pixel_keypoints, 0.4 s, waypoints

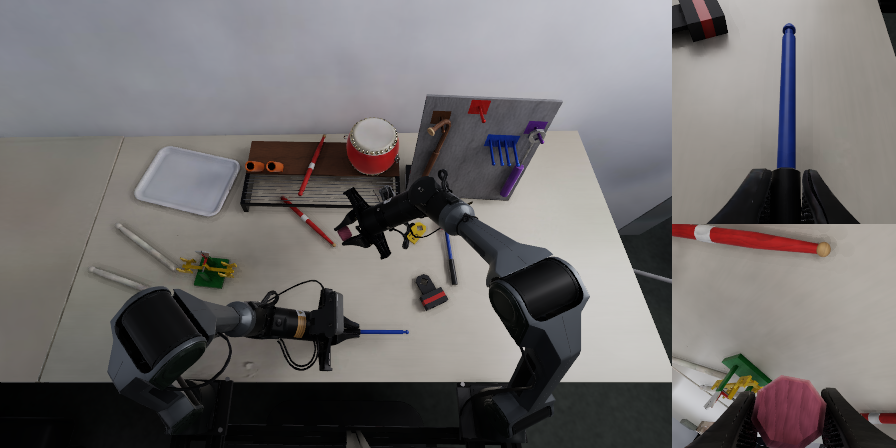R 21 21 796, -69 32 65, 50 86 10, 29. L 37 233 769, 84 24 49, 0 90 -44, 12. Camera 850, -2 -45 -89

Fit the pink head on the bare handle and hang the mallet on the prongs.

R550487500507508502511520498 L429630479481626499479612490
